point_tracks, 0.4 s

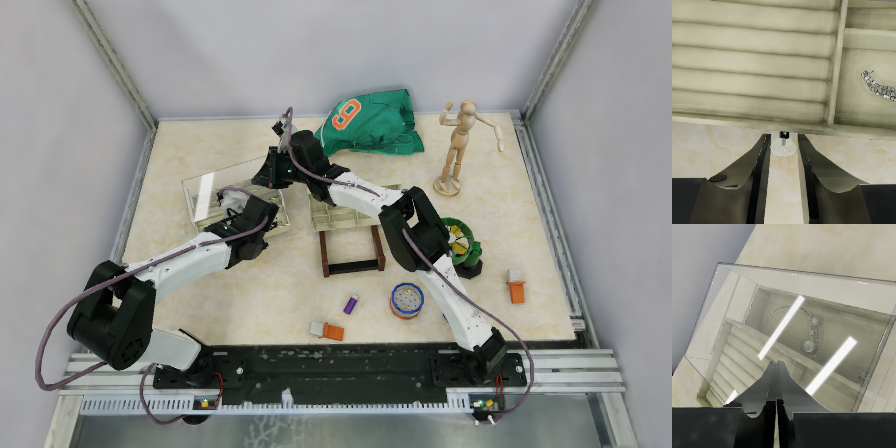R -202 -116 1032, -86 -18 49, 51 -16 84, 0. L -220 44 1007, -28 -18 94, 91 -36 20, 19. Camera 952, -3 -50 -87
0: (294.3, 184.4, 0.973)
1: (253.4, 178.5, 1.023)
2: (258.8, 178.0, 1.040)
10: (251.2, 253.7, 0.894)
11: (254.6, 238.8, 1.011)
12: (239.6, 244.6, 1.003)

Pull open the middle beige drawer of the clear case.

0: (295.7, 190.7, 0.989)
1: (257.0, 186.9, 1.046)
2: (262.5, 186.4, 1.063)
10: (253.2, 263.0, 0.885)
11: (258.5, 247.5, 1.002)
12: (244.4, 252.6, 0.996)
